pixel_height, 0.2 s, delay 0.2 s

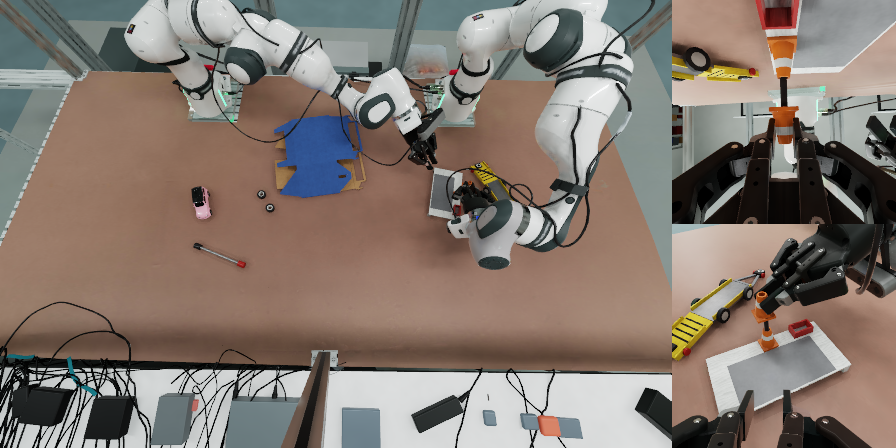R 349 818 503, 59 63 -50, -64 0 -77, 28. L 469 819 417, 18 47 86, -97 -3 23, 20. Camera 932, 1 95 32, 100 -1 0

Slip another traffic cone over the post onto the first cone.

R432164114500500500499 L462193062499499498481
